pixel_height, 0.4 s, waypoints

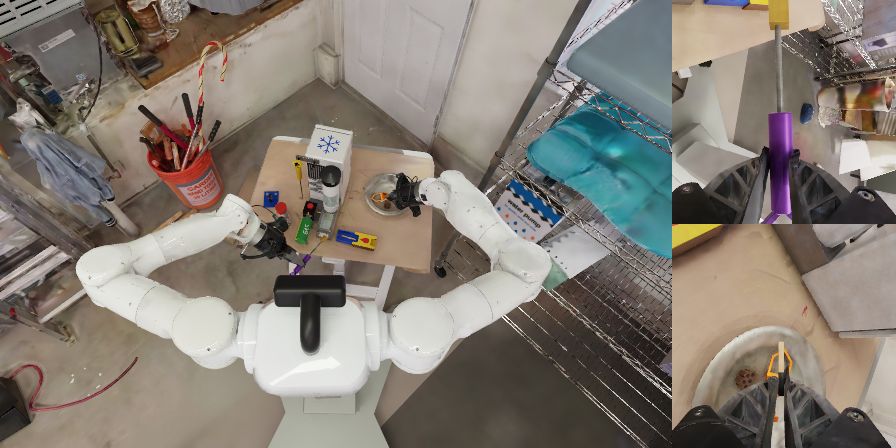R 180 1111 664, -50 79 35, -44 -58 69, 2. L -103 1071 412, 70 65 -29, 52 -74 -42, 16. Camera 1199, 0 89 45, 100 0 0

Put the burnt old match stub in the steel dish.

R402197043500516494498 L300265128500500500484
